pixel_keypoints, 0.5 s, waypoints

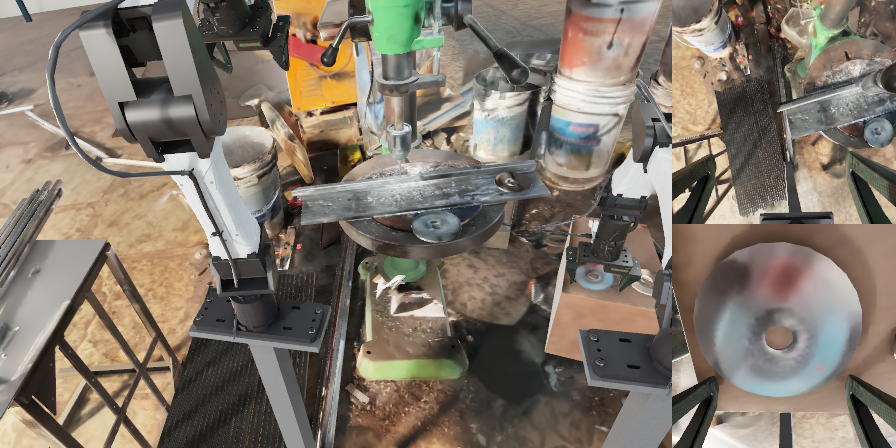R 605 134 1054, 11 79 60, 93 13 -34, 98. L -131 -261 735, 21 39 90, 97 4 -25, 98. Camera 1065, -11 -78 -61

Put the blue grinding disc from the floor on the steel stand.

R769530506729582505785595505 L389170500
